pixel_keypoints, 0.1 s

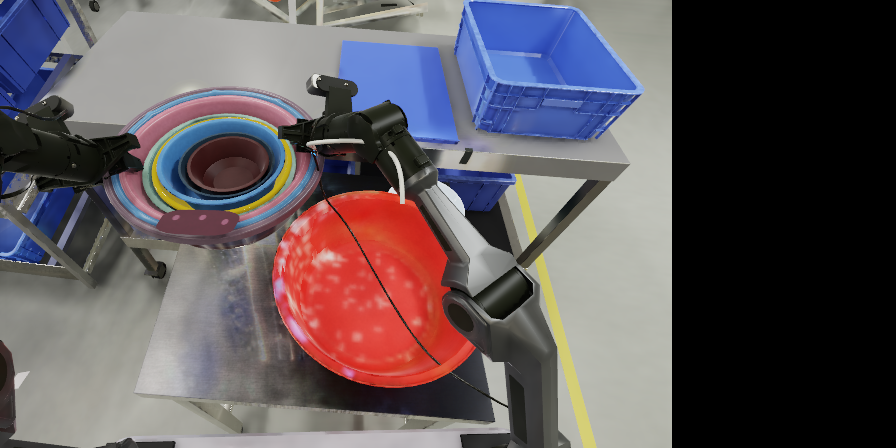R -50 -156 651, -48 -14 87, -88 2 -48, 38. L -361 -90 590, 11 0 99, -91 40 10, 37. Camera 701, 4 -60 -80

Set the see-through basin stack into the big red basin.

R540372444505381439496379467 L244404420302430433313422440
